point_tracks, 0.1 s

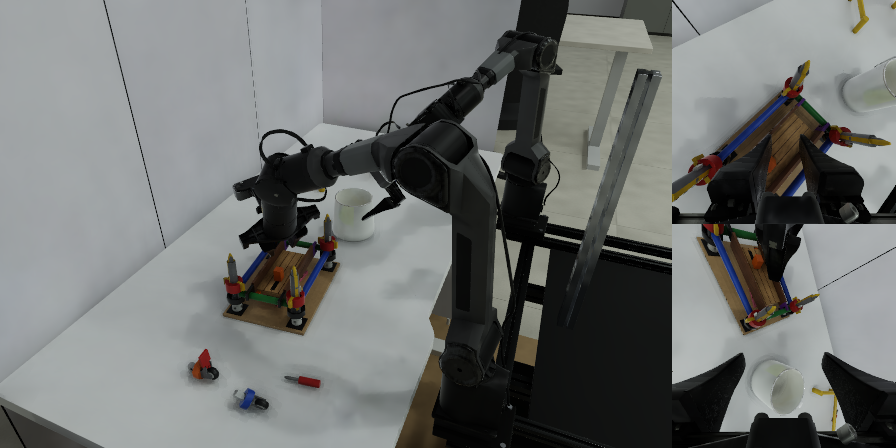R 32 -60 1005, -70 58 42, -57 -80 16, 99. L -103 38 941, -8 49 87, 88 -38 29, 35. Camera 643, 0 -84 -55
0: (397.9, 154.9, 0.955)
1: (370.1, 217.9, 0.995)
2: (335.1, 170.1, 1.014)
10: (279.4, 211.1, 0.837)
11: (293.8, 238.6, 0.949)
12: (266.6, 250.2, 0.933)

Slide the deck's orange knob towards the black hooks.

0: (397.9, 154.9, 0.955)
1: (370.2, 218.1, 0.995)
2: (335.0, 169.9, 1.014)
10: (277.5, 206.3, 0.838)
11: (284.7, 239.3, 0.946)
12: (263.3, 251.8, 0.924)
